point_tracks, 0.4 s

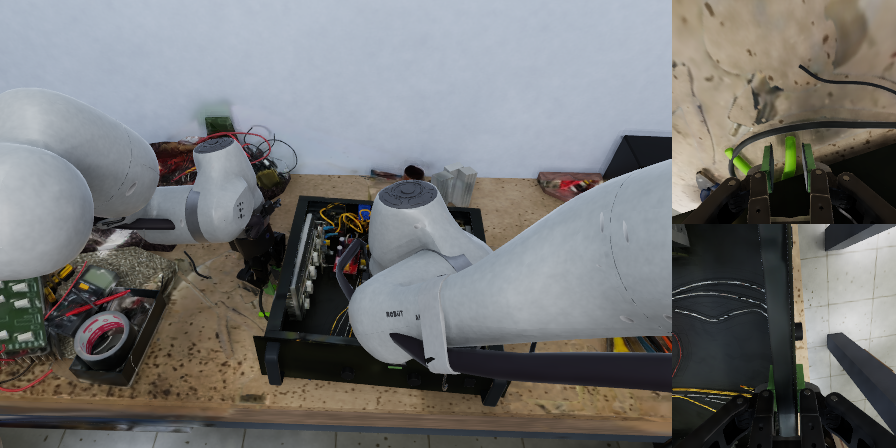R 100 218 777, 5 74 67, -13 67 -73, 18. L -132 124 993, 19 74 64, 48 -64 60, 32. Camera 833, -2 -68 -73
0: (398.8, 310.8, 0.697)
1: (396.6, 345.9, 0.791)
2: (395.8, 366.1, 0.763)
10: (256.1, 241.8, 0.916)
11: (280.2, 273.8, 1.008)
12: (266.4, 291.5, 0.977)

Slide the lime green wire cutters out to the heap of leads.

0: (398.7, 295.0, 0.683)
1: (394.4, 336.6, 0.771)
2: (393.9, 347.1, 0.757)
10: (258.0, 245.0, 0.923)
11: (280.1, 278.6, 1.012)
12: (269.7, 292.0, 0.988)
